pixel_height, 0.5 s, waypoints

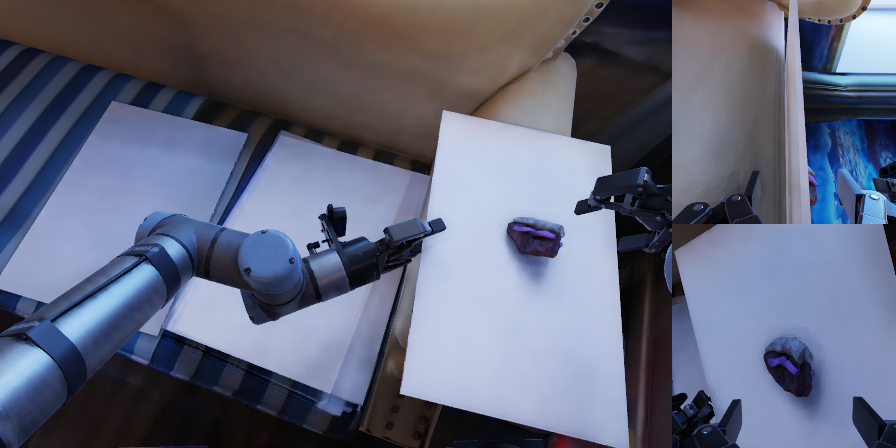R 369 533 242, -37 91 20, 80 42 -43, 87. L 170 644 279, 93 1 37, 0 -100 2, 64. Camera 875, 1 91 42, 100 -1 0

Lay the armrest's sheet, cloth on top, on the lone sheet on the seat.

R608224354500500500501 L435233231500500500499
